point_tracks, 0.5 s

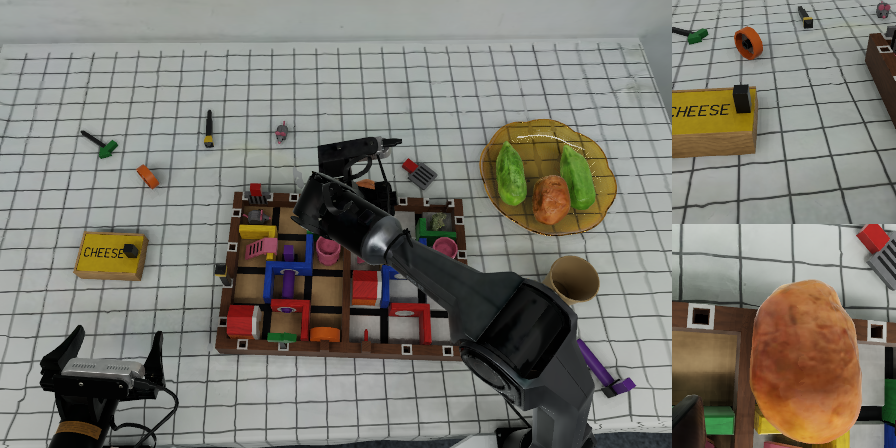R 32 -31 825, 22 -4 97, 97 -14 -22, 78. L -303 160 728, 4 -69 72, 100 9 4, 102. Camera 866, 2 -42 -91
0: (339.7, 204.9, 0.708)
1: (326.0, 209.0, 0.836)
2: (386.7, 200.0, 0.814)
10: (86.3, 421.3, 0.642)
11: (163.0, 342.1, 0.731)
12: (75.1, 335.0, 0.726)

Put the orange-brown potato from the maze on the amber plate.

0: (342.4, 205.7, 0.711)
1: (328.5, 211.0, 0.839)
2: (389.2, 202.0, 0.817)
10: (86.3, 421.3, 0.641)
11: (163.0, 342.1, 0.730)
12: (75.1, 334.9, 0.726)
